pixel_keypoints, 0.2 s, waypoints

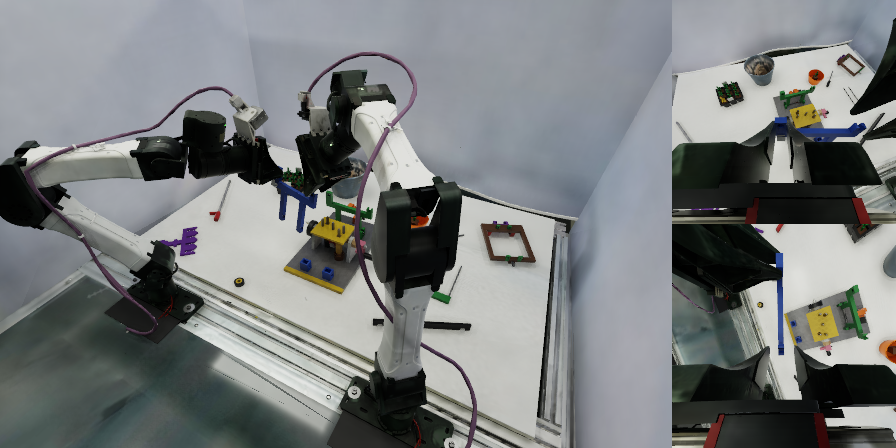R -47 -81 744, -58 32 75, 71 -26 66, 40. L -141 -128 811, 69 -24 68, 71 42 -57, 18. Camera 692, -1 -77 -63

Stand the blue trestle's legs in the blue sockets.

R512407496466450492490441499 L393427496442416500437412488
